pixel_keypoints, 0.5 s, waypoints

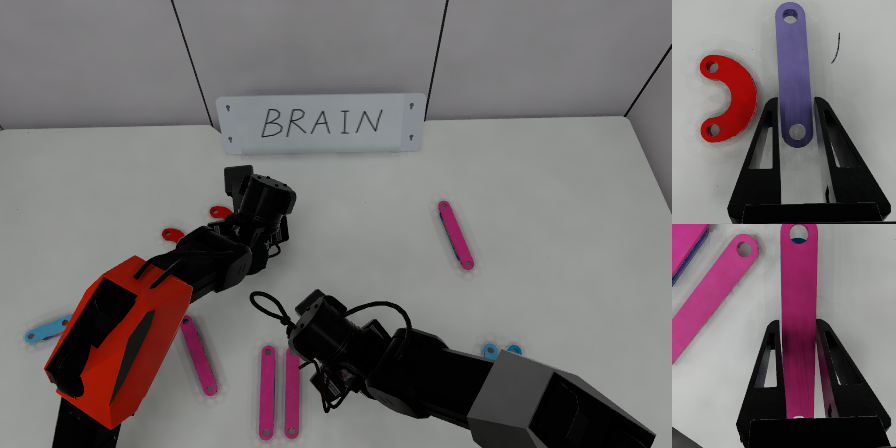R 3 192 804, -31 14 94, 72 -61 33, 20. L -139 -5 921, -9 -29 95, 99 -11 6, 21. Camera 847, -1 -48 -87

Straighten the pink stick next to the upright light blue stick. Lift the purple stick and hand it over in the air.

R532714494495711498510692493 L411530494424492494407495495
